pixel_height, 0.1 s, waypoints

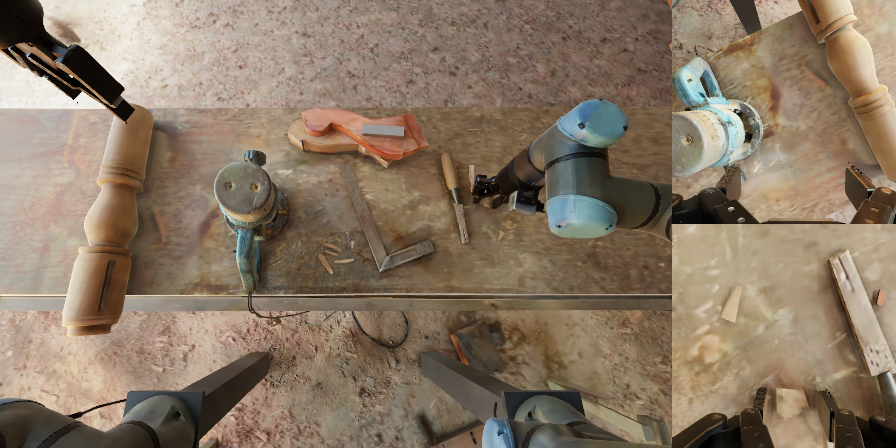R 382 655 255, 0 100 0, -97 0 25, 44. L -330 320 271, 0 100 -1, -91 0 42, 84. Camera 669, 0 96 28, 100 0 0

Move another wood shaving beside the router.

R486201013500500500460 L102104348500499500499
